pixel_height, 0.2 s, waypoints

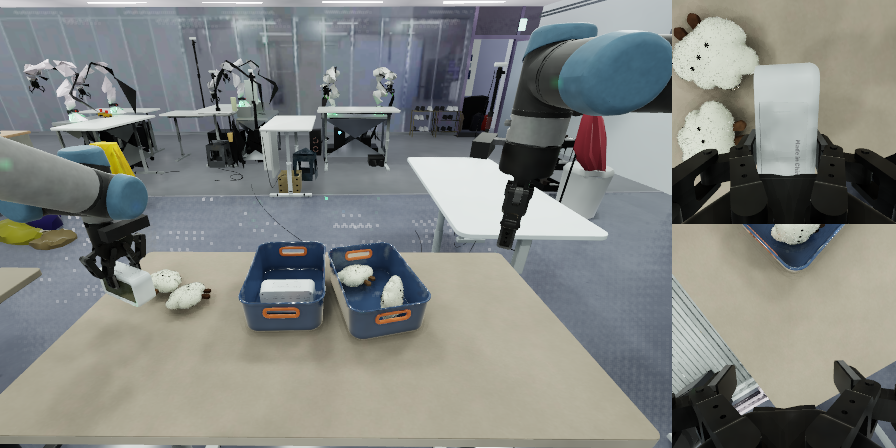R 296 251 476, 0 100 0, 52 0 85, 85. L -502 438 611, -1 100 -1, -43 -1 -91, 43. Camera 558, 0 44 90, 100 0 0

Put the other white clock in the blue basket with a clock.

R507233307500500500499 L122267144501500500482
